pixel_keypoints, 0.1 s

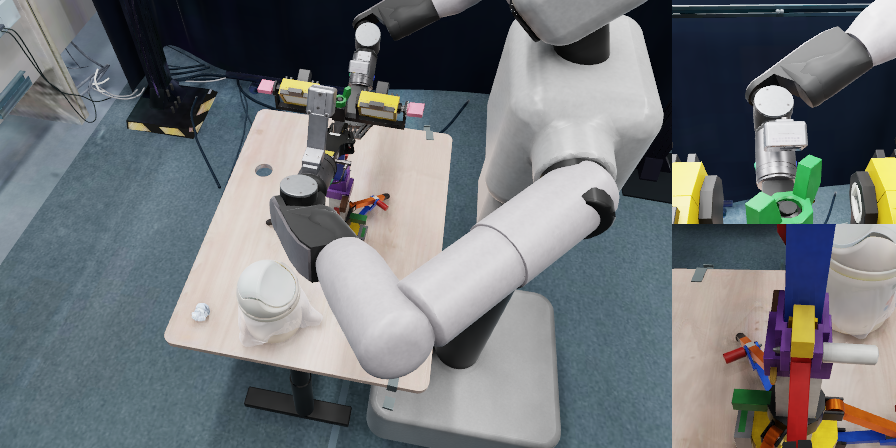R 34 -186 1241, -16 98 -10, -98 -15 11, 0. L 5 -187 1045, 23 -59 77, 97 19 -14, 18. Camera 1121, 0 -60 -80

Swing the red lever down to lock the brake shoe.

R522308500519382500510380500 L488399492509355493496351492
